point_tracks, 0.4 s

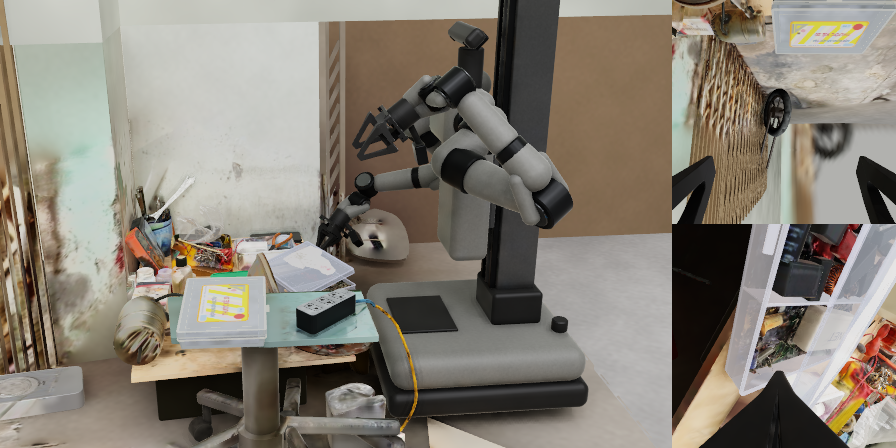R -53 76 2358, -58 81 -6, -44 -37 -82, 0. L 51 -154 1614, -77 61 16, 8 35 -93, 89. Camera 946, 0 -94 -34
0: (341.6, 216.9, 2.365)
1: (319.9, 250.4, 2.366)
2: (316.8, 248.1, 2.350)
10: (406.7, 111.9, 1.595)
11: (363.8, 156.0, 1.563)
12: (357.7, 142.3, 1.665)

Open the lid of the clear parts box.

0: (334.9, 203.5, 2.336)
1: (312.9, 237.4, 2.336)
2: (309.8, 235.0, 2.320)
